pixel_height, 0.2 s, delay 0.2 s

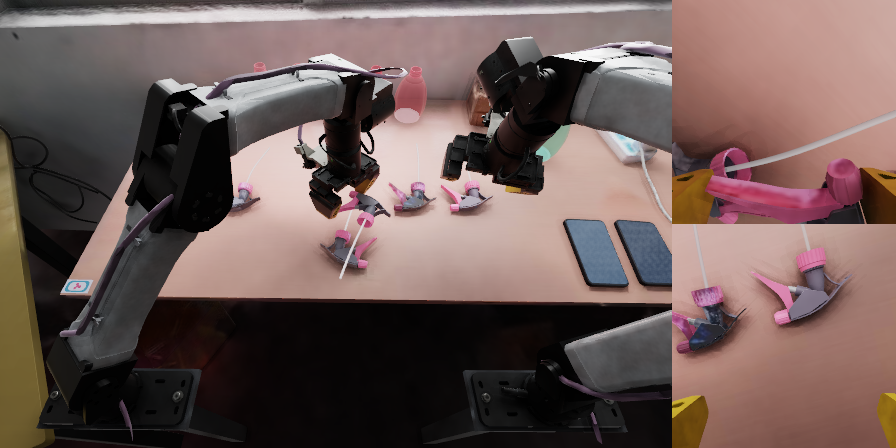R 250 415 395, 7 94 34, 97 2 -25, 89. L 20 495 416, 6 100 -6, 70 0 71, 71. Camera 558, 0 81 59, 100 0 0

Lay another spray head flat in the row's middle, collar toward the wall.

R481180143500500500501 L343188107497500503459
